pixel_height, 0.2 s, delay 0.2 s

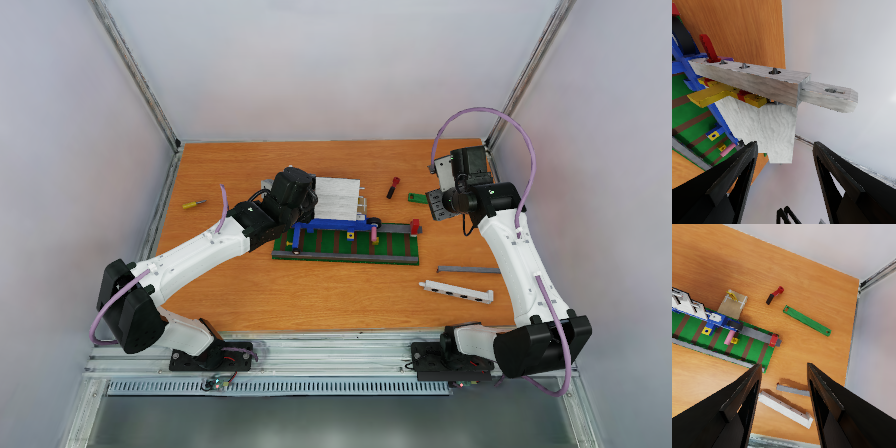R 257 690 488, -3 82 58, 94 -17 28, 46. L -64 687 520, 27 52 81, 7 -85 52, 58. Camera 944, 0 85 52, 100 0 0

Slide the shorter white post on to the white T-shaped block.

R432222188475477478499 L325193254511518512501
